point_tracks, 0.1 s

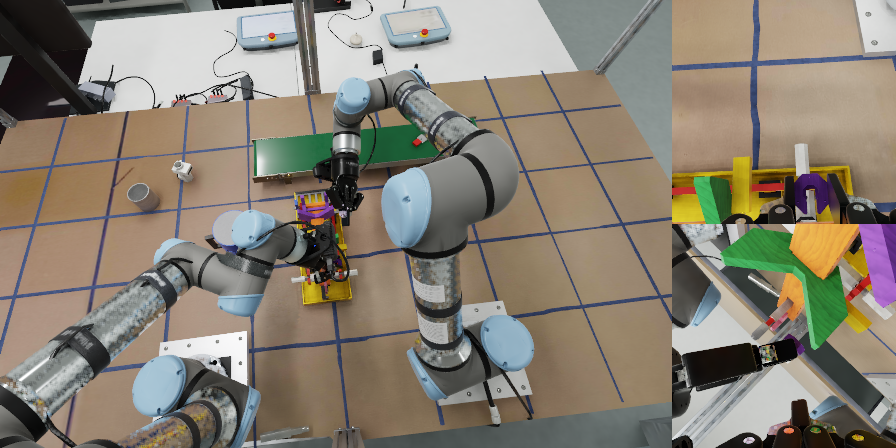R 25 -6 882, 1 99 -13, 69 9 71, 0. L -1 99 876, 53 28 80, 11 91 -40, 25. Camera 1019, -2 -42 -91
0: (345.1, 176.9, 0.898)
1: (343.0, 221.2, 0.875)
2: (348.2, 222.0, 0.890)
10: (308.0, 252.1, 0.780)
11: (336.8, 270.6, 0.867)
12: (334.8, 253.9, 0.885)

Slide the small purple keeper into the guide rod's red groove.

0: (345.1, 176.9, 0.899)
1: (343.0, 221.2, 0.875)
2: (348.2, 222.0, 0.889)
10: (305.5, 252.2, 0.779)
11: (333.8, 266.1, 0.871)
12: (332.9, 258.6, 0.879)
